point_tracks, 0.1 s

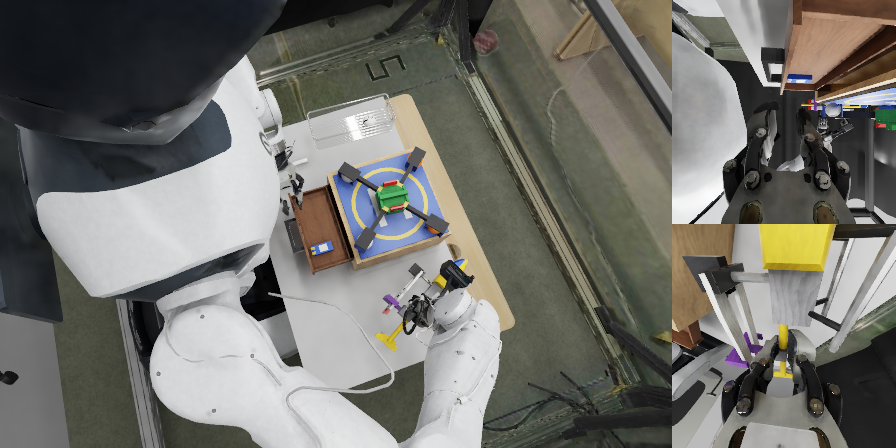R 199 211 923, -16 12 98, 73 68 3, 12. L -107 -41 941, 28 82 49, 92 -38 11, 23. Camera 1072, 0 -27 -96
0: (437.1, 315.2, 0.806)
1: (411.8, 305.2, 0.923)
2: (421.1, 313.8, 0.924)
10: (276.2, 164.5, 0.882)
11: (301.3, 204.4, 0.943)
12: (285.3, 210.8, 0.938)

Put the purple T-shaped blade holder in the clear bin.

0: (433.5, 305.3, 0.768)
1: (408.6, 292.7, 0.885)
2: (414.0, 298.9, 0.887)
10: (288.1, 149.0, 0.859)
11: (316.3, 191.7, 0.906)
12: (298.0, 199.4, 0.902)
